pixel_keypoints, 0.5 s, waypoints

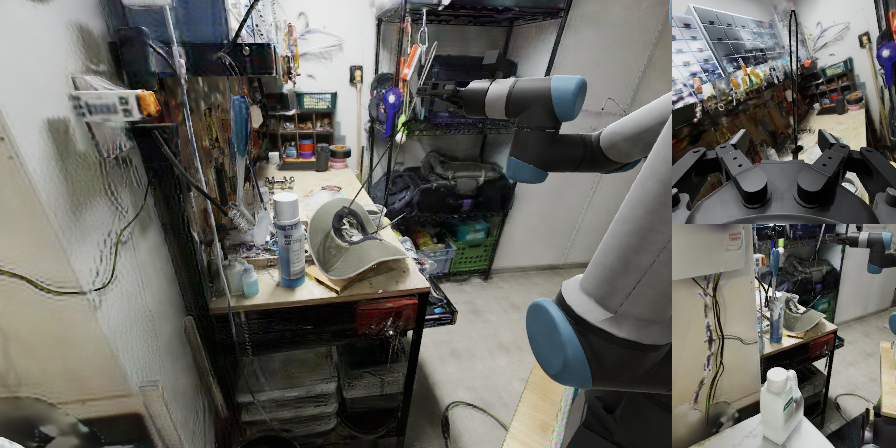R 227 -307 715, -66 -29 69, 71 7 70, 85. Camera 511, -1 -90 -44

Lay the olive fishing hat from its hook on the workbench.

done
